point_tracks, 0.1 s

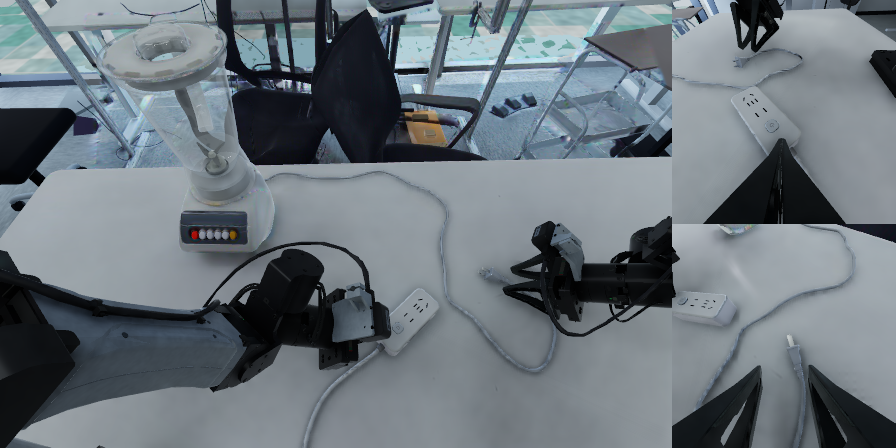R 310 97 531, -65 10 76, 57 -60 57, 48. L 66 173 482, 87 26 42, 3 82 -57, 0. Camera 536, -2 -59 -81
0: (607.8, 283.5, 0.440)
1: (511.4, 295.1, 0.511)
2: (520.7, 267.0, 0.550)
10: (308.6, 325.6, 0.432)
11: (378.9, 341.2, 0.477)
12: (377.5, 328.1, 0.488)

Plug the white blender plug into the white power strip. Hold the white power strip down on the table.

0: (599.7, 288.7, 0.467)
1: (506.3, 290.8, 0.526)
2: (514.3, 259.6, 0.562)
10: (307.7, 326.2, 0.433)
11: (377.9, 341.8, 0.478)
12: (376.5, 328.7, 0.490)
